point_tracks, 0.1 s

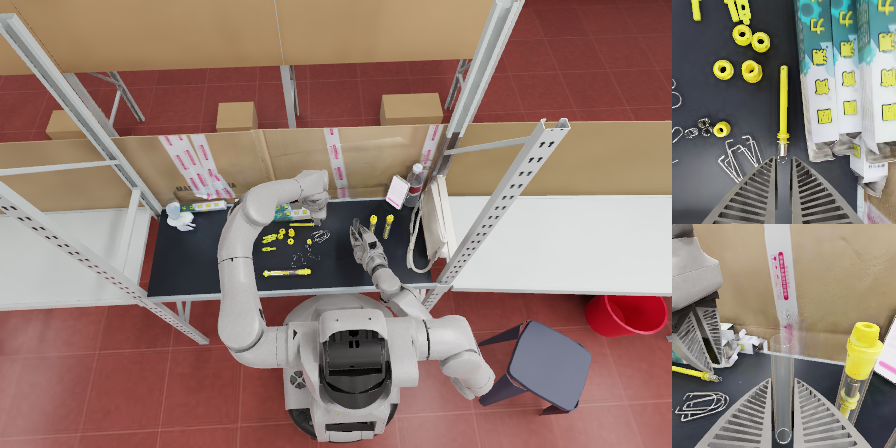R 76 18 1532, -28 -57 77, 95 -27 14, 20. L -71 -15 1591, 0 36 93, -1 -93 36, 15. Camera 1453, 0 -46 -89
0: (366.8, 248.2, 1.439)
1: (351.0, 230.2, 1.529)
2: (361.0, 227.2, 1.535)
10: (316.6, 208.1, 1.479)
11: (317.9, 216.2, 1.597)
12: (317.9, 224.4, 1.585)

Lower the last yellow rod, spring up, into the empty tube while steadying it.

0: (366.8, 248.1, 1.439)
1: (351.6, 230.0, 1.529)
2: (360.5, 227.4, 1.534)
10: (316.7, 210.0, 1.496)
11: (318.1, 218.2, 1.614)
12: (318.0, 226.3, 1.601)
